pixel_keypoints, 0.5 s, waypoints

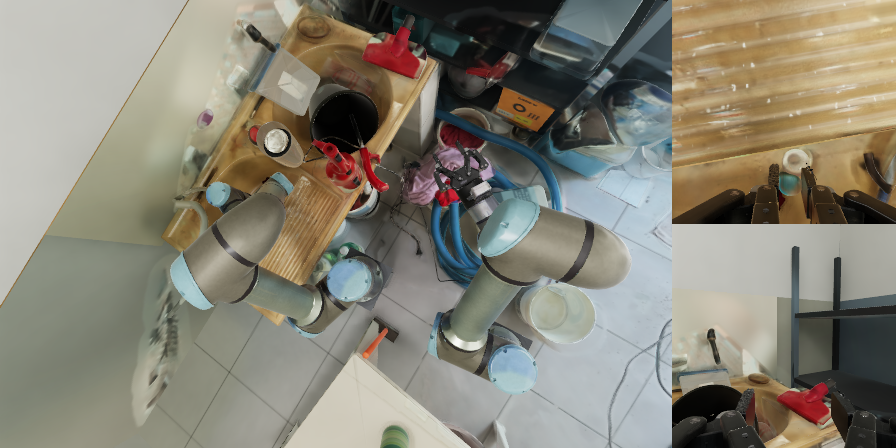R 306 -203 971, -45 -86 22, 86 -49 -13, 65. L -268 -44 1352, 29 15 95, -65 76 7, 20. Camera 1407, -23 -13 -97

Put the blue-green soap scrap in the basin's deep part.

R633445500597402500622380501 L437450613448462604451457605
